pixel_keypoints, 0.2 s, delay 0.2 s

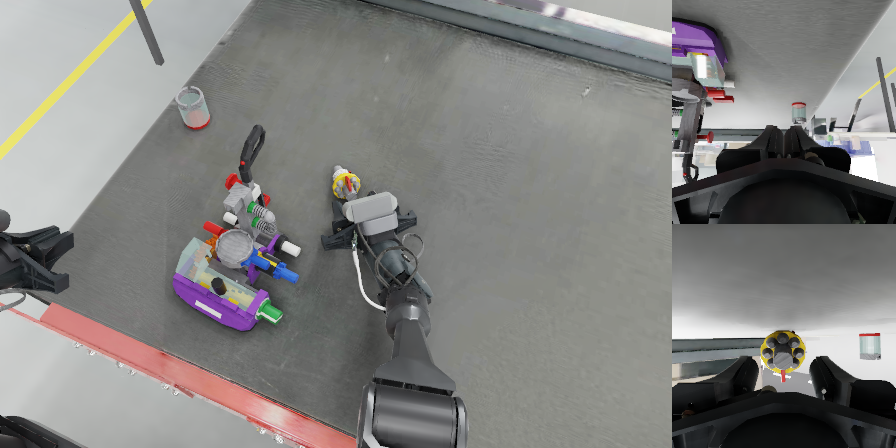R 35 -34 848, -30 -63 72, -95 26 -17, 45. L -386 21 660, 32 -37 87, -92 -33 20, 0. Camera 760, 0 -49 -87

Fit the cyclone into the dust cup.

R540525514532455512500466513 L142584500
